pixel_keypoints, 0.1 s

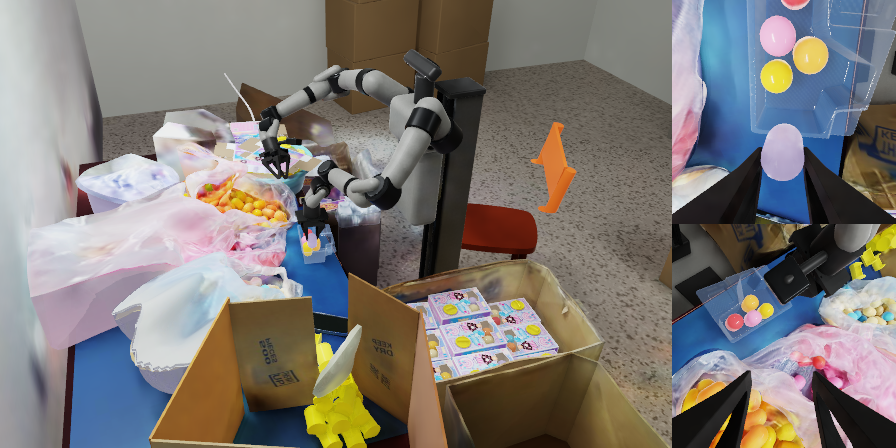R -187 -167 2094, 33 94 -8, -42 7 -91, 47. L -81 42 2036, -2 83 56, 97 -12 20, 32. Camera 1296, 0 -83 -56

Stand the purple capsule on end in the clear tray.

R435381501452429503440429498 L476475504482518503471521504
